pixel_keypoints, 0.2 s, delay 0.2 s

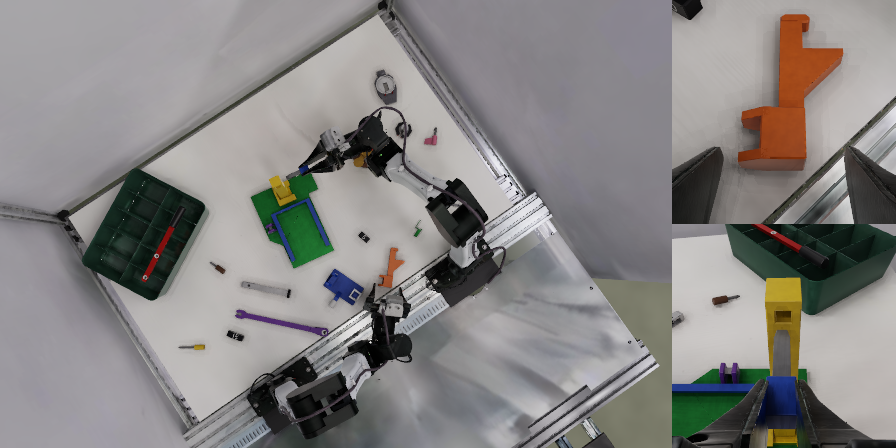R -79 -136 1220, -91 42 -4, -42 -90 7, 16. L 145 183 1377, 15 -90 40, 99 15 -5, 67. Camera 1425, 0 -8 -100

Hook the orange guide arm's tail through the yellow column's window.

R512390500471425500467413500 L544656510565597512533589510
